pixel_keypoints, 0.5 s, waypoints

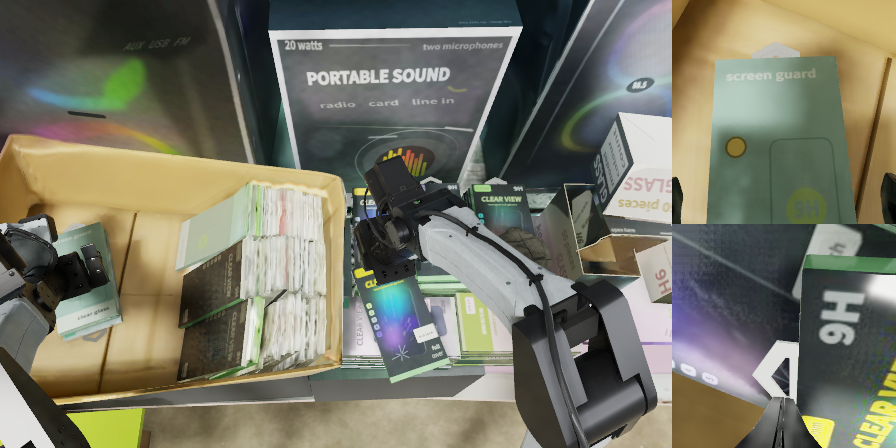R 51 63 806, -31 31 90, 29 93 -22, 0. L -447 71 797, -23 -20 95, 94 -31 16, 97. Camera 1537, 0 -47 -88

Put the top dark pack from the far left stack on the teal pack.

R555498486523523488527540488 L206599500269546501194582499
